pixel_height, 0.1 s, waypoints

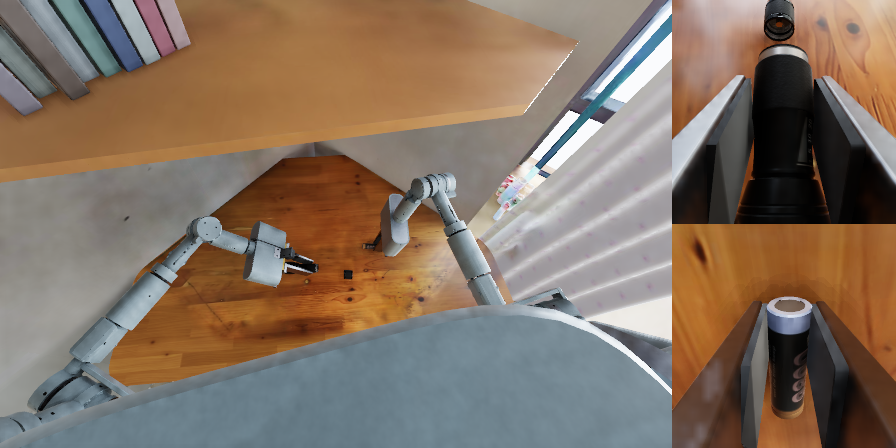R 160 835 415, -16 99 1, -3 0 -100, 17. L -63 785 318, 77 64 -2, -2 0 -100, 26. Base. Head -15 60. Camera 856, 2 86 51, 100 -3 0

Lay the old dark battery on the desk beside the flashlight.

R379246019500500500519 L307267071500500500474 B500500501 E500499
